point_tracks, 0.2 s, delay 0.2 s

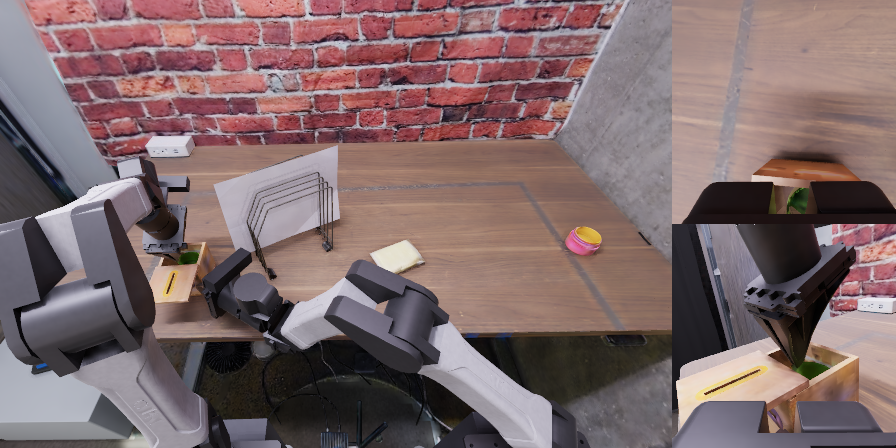R -294 141 686, -86 -36 35, 50 -53 69, 0. L -355 75 702, -15 32 94, 99 -2 17, 2. Camera 630, -1 -70 -72
0: (242.9, 314.5, 0.644)
1: (197.2, 292.0, 0.679)
2: (204.5, 285.9, 0.693)
10: (156.0, 244.1, 0.590)
11: (181.7, 257.7, 0.704)
12: (171.3, 258.1, 0.700)

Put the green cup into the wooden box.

0: (242.9, 314.4, 0.644)
1: (197.3, 292.1, 0.680)
2: (204.6, 285.9, 0.693)
10: (159.6, 247.5, 0.601)
11: (184.2, 260.2, 0.715)
12: (174.8, 260.6, 0.712)
